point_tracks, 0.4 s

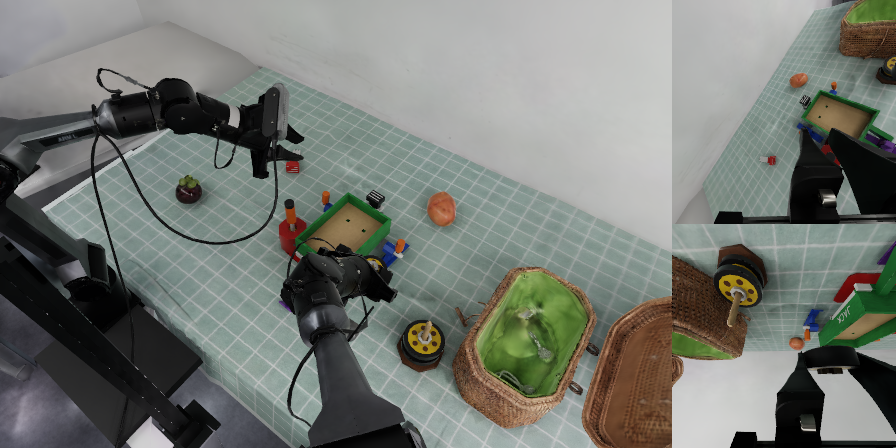R 60 79 766, 42 0 91, -80 -46 38, 56. L -72 -137 794, 71 16 69, -4 98 -19, 29. Camera 826, -1 -62 -79
0: (342.3, 276.9, 0.658)
1: (389.2, 280.8, 0.752)
2: (352.8, 259.1, 0.781)
10: (238.7, 127.4, 0.711)
11: (295.5, 160.9, 0.789)
12: (296.9, 135.1, 0.798)

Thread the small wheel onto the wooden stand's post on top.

0: (391.5, 307.9, 0.640)
1: (440.9, 323.7, 0.716)
2: (416.5, 293.6, 0.750)
10: (238.8, 127.2, 0.711)
11: (295.4, 160.9, 0.789)
12: (296.9, 135.0, 0.798)
